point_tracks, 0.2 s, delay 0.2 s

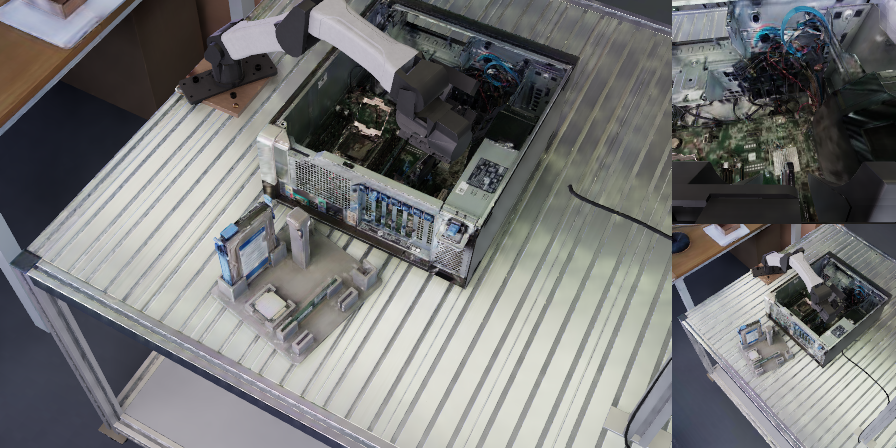R 185 -137 1529, 42 1 91, 78 50 -37, 62. Camera 1235, 0 -59 -81
0: (414.3, 143.5, 1.421)
1: (418.2, 139.6, 1.544)
2: (454.8, 160.3, 1.514)

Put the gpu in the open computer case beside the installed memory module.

0: (410.2, 118.1, 1.379)
1: (420.5, 122.0, 1.502)
2: (456.9, 138.3, 1.464)
